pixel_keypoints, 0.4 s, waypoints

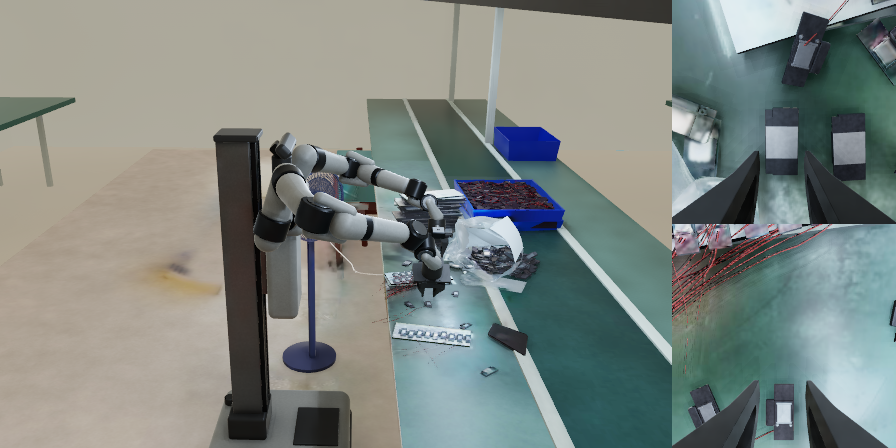R 264 197 1804, 0 71 71, 100 2 -2, 29. L 326 119 2064, -4 100 -1, -99 -3 9, 29. Base. Camera 834, 0 -94 -34

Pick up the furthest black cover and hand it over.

R596558499582599499602600499 L600500500590554500608555500 B500500500
